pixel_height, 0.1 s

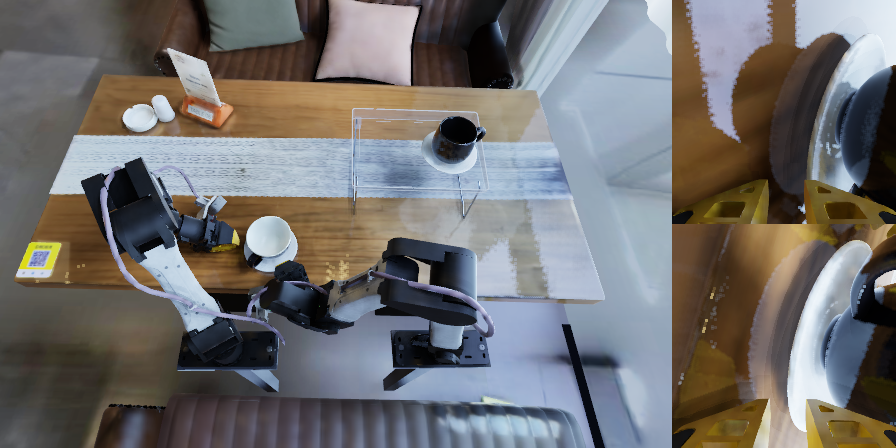R -98 848 321, -39 61 70, -29 -80 53, 15. L -231 853 400, 79 62 -1, 62 -79 -3, 15. Camera 873, 2 88 47, 100 -2 0

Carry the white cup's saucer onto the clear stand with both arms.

R284271015500499497500 L240246016496500497501
